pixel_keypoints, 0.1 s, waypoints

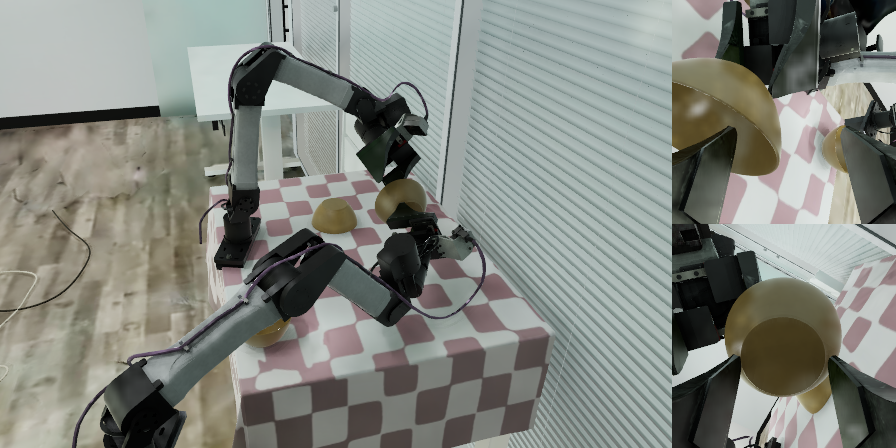R 158 -11 1188, 29 -71 65, 44 69 57, 68. L 115 -83 1199, 38 68 -62, -53 -39 -75, 80. Camera 725, 0 -86 -50

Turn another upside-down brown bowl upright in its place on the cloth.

R563555499570480508578503490 L531394506545433514560456497
